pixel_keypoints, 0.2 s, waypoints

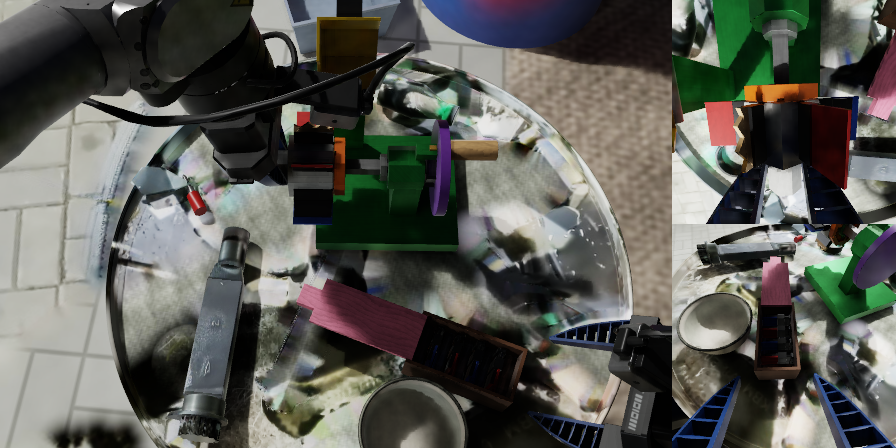R 209 149 717, -71 0 70, 37 -85 37, 74. L -61 -62 782, 22 41 89, -2 91 -41, 30. Camera 797, 0 -41 -91

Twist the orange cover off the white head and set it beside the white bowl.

R847761501705805498730663501 L375319501416425509417399493
